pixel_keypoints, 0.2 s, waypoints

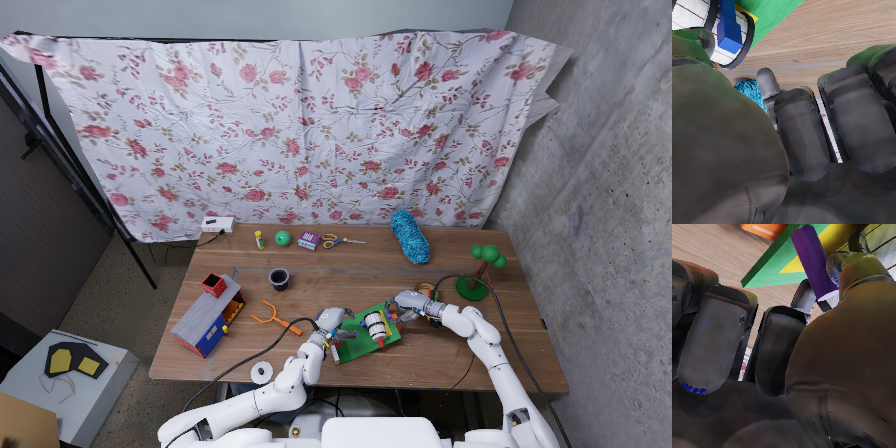R 194 339 1239, -43 69 58, 30 72 -63, 14, tips -54 -156 227, -52 -177 227, -26 -142 131, -7 -150 124, 12 -154 121. L 59 351 1172, 50 45 74, -19 -77 60, 39, tips -56 141 228, -56 190 228, -20 146 129, -1 149 124, 18 153 119. Camera 1251, 0 -66 -75

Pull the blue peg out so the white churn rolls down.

R571611500552634497554642503i500500500m500500500r500500500 L500640500516639502521667495t500500500i500500500
